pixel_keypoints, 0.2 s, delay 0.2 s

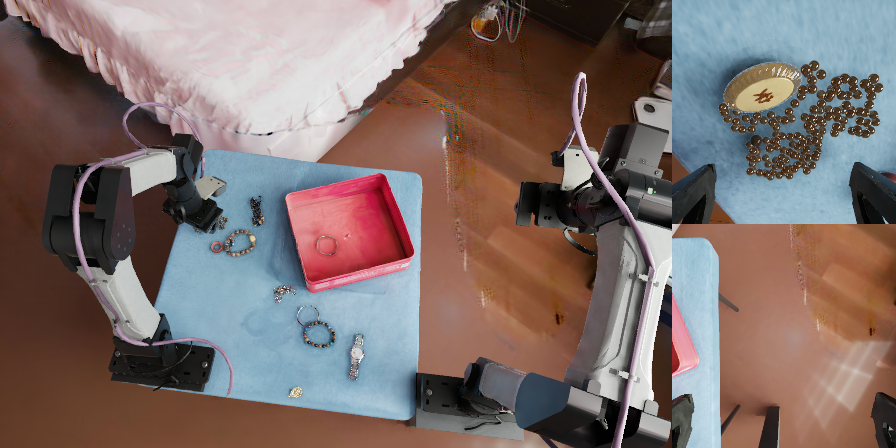R 356 -23 695, 5 -1 100, 99 12 -5, 90. L -326 -3 987, -4 48 88, 89 41 -19, 69. Camera 908, 2 -46 -89

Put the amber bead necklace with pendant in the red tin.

R749476500 L353463517381512516353492515
